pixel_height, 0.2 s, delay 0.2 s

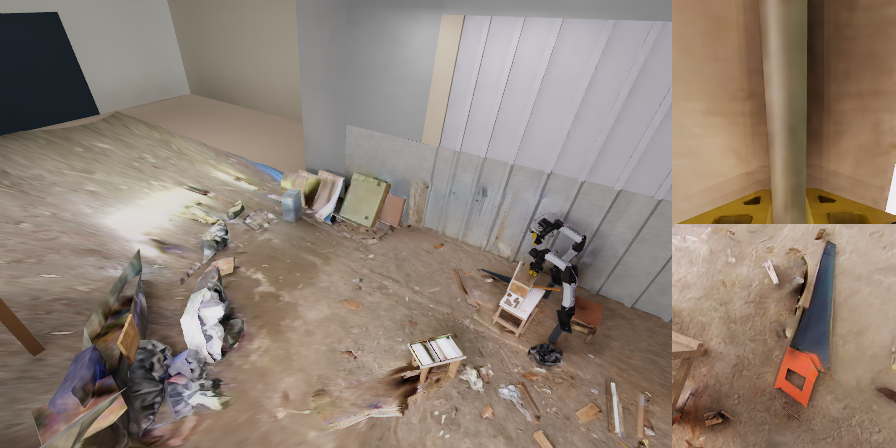R 1761 1784 2260, -42 89 19, 40 0 92, 94. L 1663 1922 1980, -3 100 4, 72 4 -70, 11. Camera 2089, 0 58 81, 100 0 0

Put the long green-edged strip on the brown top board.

R534240305500500500501 L533274169499500499489
